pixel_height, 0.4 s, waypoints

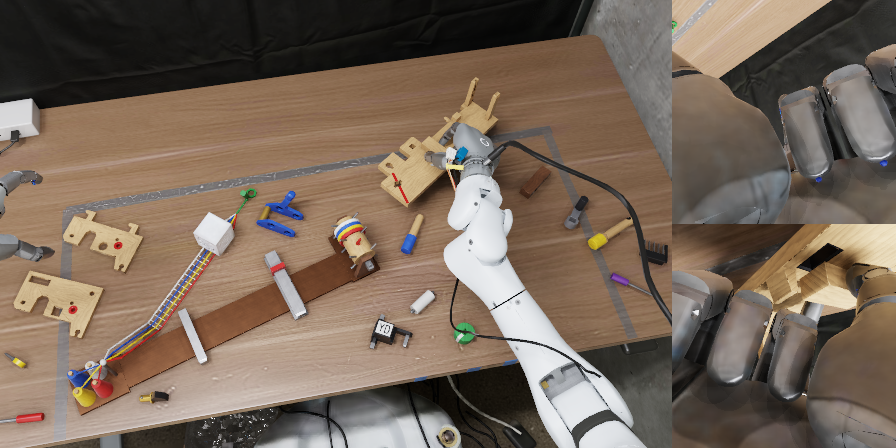R 198 1036 711, -36 87 34, -71 -2 -70, 23, tips -60 -147 231, -58 -179 232, -30 -145 134, -9 -147 130, 10 -154 122. L -442 816 434, 12 94 31, -25 -28 93, 95, tips -74 115 223, -77 229 222, -30 153 127, -9 155 123, 10 161 115. Camera 1131, 0 88 47, 100 0 0

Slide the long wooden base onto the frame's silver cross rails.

R477147098501468500477 L033221316
